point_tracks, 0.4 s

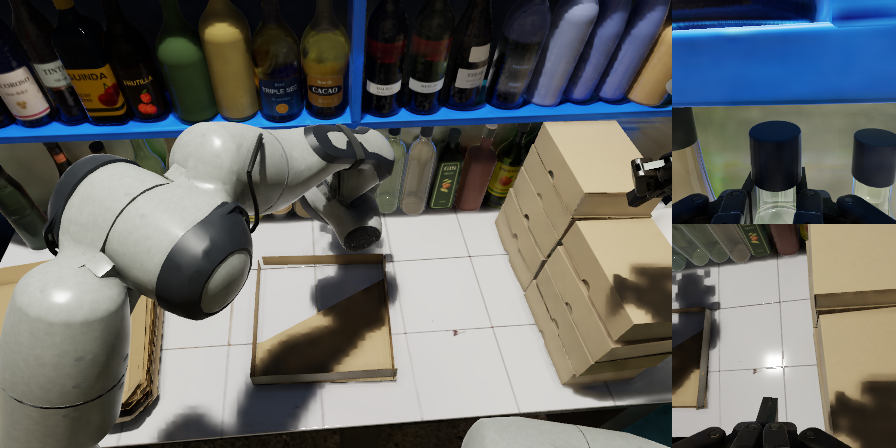R 432 -38 656, -14 37 92, 99 7 12, 0. L 2 -198 1070, -11 -64 76, 99 -7 8, 27. Camera 962, 0 -64 -77
0: (711.4, 154.8, 0.546)
1: (630.5, 196.7, 0.655)
2: (643.2, 197.9, 0.657)
10: (343.3, 167.7, 0.979)
11: (346.9, 138.9, 1.072)
12: (327.0, 140.1, 1.068)

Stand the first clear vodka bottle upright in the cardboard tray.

0: (711.6, 154.9, 0.546)
1: (630.5, 196.8, 0.655)
2: (643.4, 197.9, 0.657)
10: (339.9, 189.7, 0.923)
11: (338.3, 157.9, 1.015)
12: (329.2, 158.5, 1.014)
